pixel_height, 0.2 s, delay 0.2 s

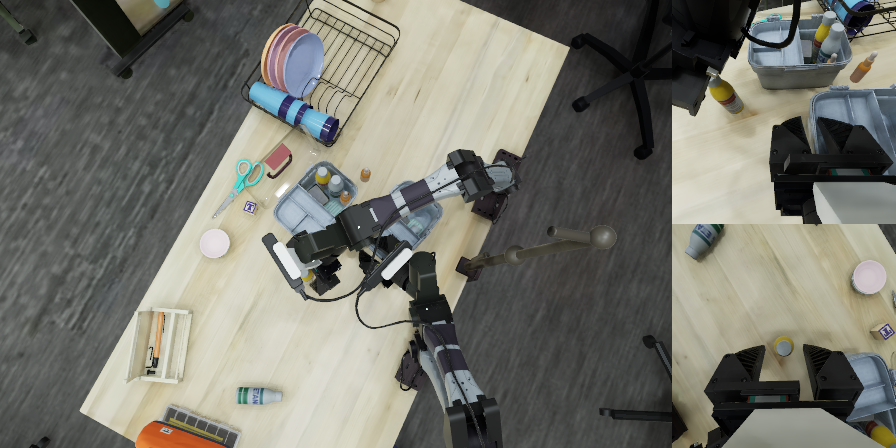R -88 1121 94, -47 82 -32, -56 0 83, 65. L 76 1154 160, -61 52 60, 71 3 70, 30. Camera 1244, -1 98 19, 100 1 0

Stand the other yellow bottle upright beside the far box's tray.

R304272114500500498499 L369246091503501500499
